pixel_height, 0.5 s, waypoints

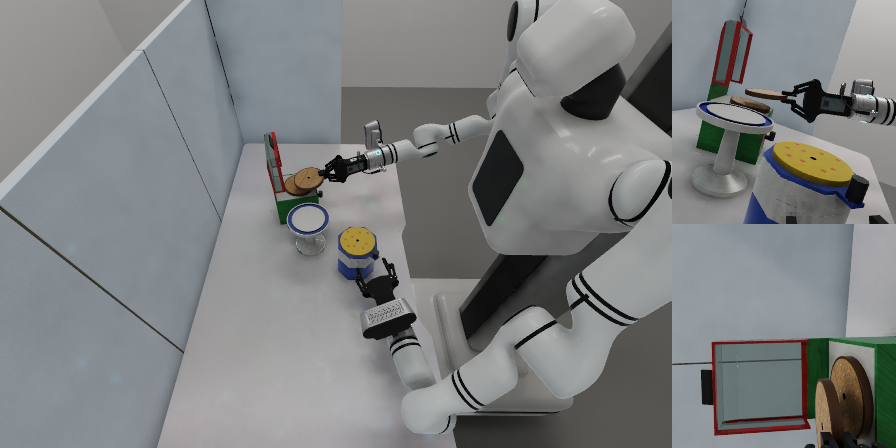R -39 584 664, -95 13 -28, 13 99 3, 9. L 91 641 387, -21 19 96, 92 -28 26, 62. Camera 730, 0 77 64, 100 0 0

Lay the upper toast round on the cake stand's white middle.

R327188151499475505491
